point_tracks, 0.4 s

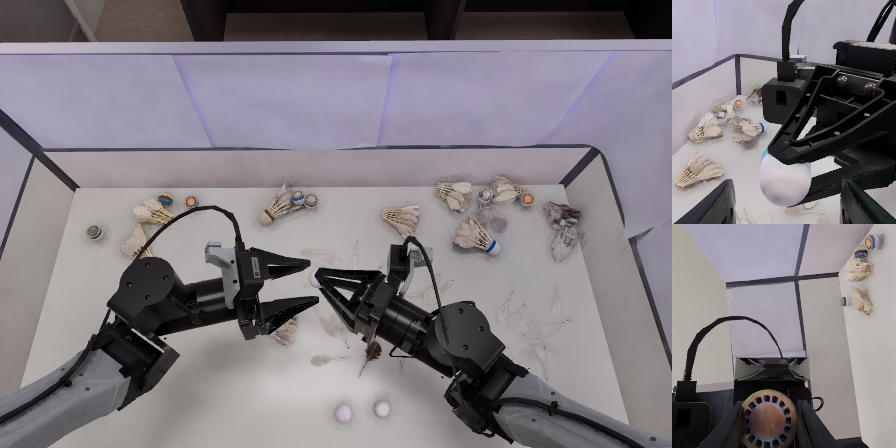R -12 75 570, -86 -46 25, -2 51 86, 25. L -42 77 569, 97 -19 16, 24 84 -49, 51. Camera 763, 0 -43 -90
0: (408.0, 327.2, 0.540)
1: (326.8, 273.6, 0.550)
2: (326.7, 287.0, 0.589)
10: (211.8, 301.8, 0.549)
11: (309.7, 307.0, 0.552)
12: (298.6, 258.8, 0.586)

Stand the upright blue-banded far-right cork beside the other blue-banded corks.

0: (408.0, 327.2, 0.540)
1: (326.8, 274.5, 0.553)
2: (326.7, 286.2, 0.587)
10: (220.1, 299.6, 0.551)
11: (317.7, 304.3, 0.554)
12: (305.9, 256.5, 0.588)
